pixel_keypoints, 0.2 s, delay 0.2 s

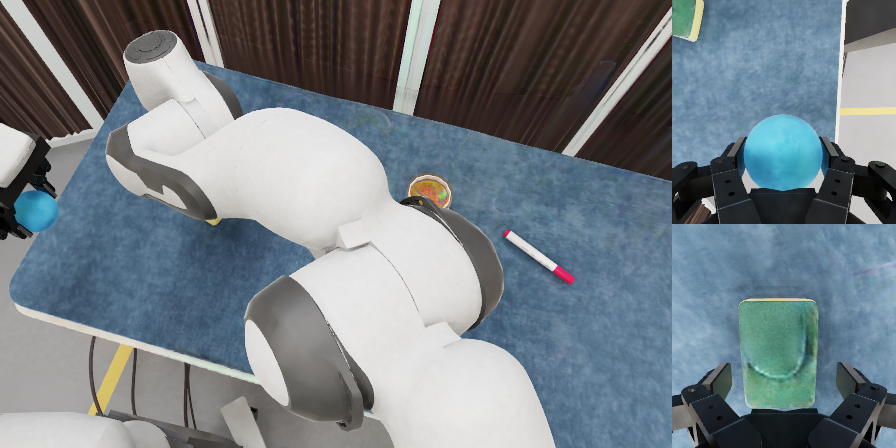R -229 -77 921, 2 45 89, 84 48 -26, 85. L -439 -19 721, 0 43 90, -29 86 -42, 57. Camera 860, 0 -43 -90

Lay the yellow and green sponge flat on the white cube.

R365395535360428530403467534 L149414500194496512207464489
